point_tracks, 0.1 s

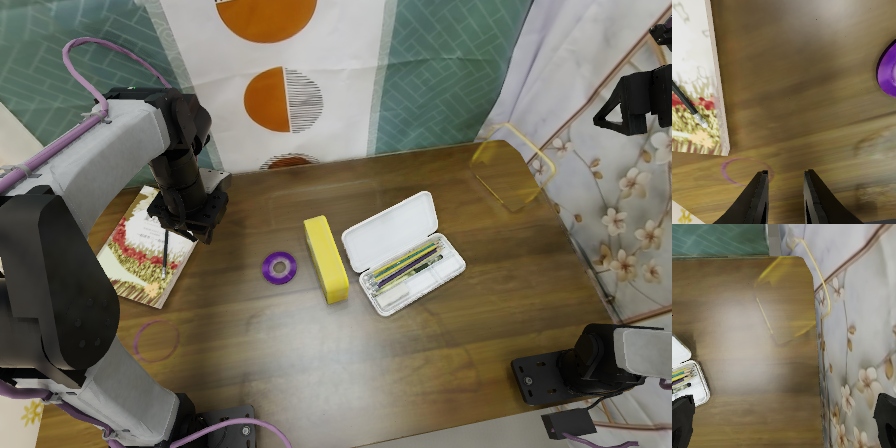R 397 -144 465, -6 -1 100, 99 -13 6, 90. L -229 21 599, -7 62 78, 98 18 -5, 18. Camera 665, 0 -47 -88
0: (749.1, 78.2, 0.345)
1: (597.9, 119.2, 0.462)
2: (676.3, 110.2, 0.468)
10: (182.1, 187.0, 0.506)
11: (211.8, 238.7, 0.598)
12: (190.3, 234.5, 0.600)

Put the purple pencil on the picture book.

0: (749.2, 78.2, 0.345)
1: (597.9, 119.2, 0.462)
2: (676.3, 110.2, 0.468)
10: (208.3, 182.1, 0.486)
11: (235.5, 235.2, 0.580)
12: (214.2, 229.2, 0.585)
